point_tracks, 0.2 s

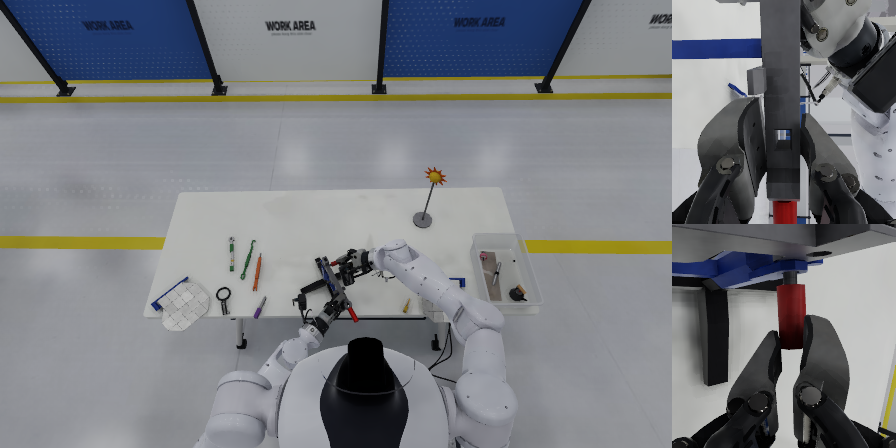R 17 136 1341, -75 15 64, -32 -94 -15, 15. L 22 247 1249, 59 -65 48, 4 -58 -82, 22. Camera 1335, -3 -55 -84
0: (367.2, 258.5, 1.264)
1: (342.2, 265.8, 1.344)
2: (339.1, 257.0, 1.339)
10: (320.9, 324.3, 1.191)
11: (342.9, 294.2, 1.232)
12: (342.2, 299.3, 1.266)

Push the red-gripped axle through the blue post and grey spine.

0: (364.8, 259.5, 1.261)
1: (339.1, 265.5, 1.339)
2: (337.2, 260.4, 1.336)
10: (320.8, 324.2, 1.191)
11: (342.6, 295.5, 1.241)
12: (342.3, 297.9, 1.257)
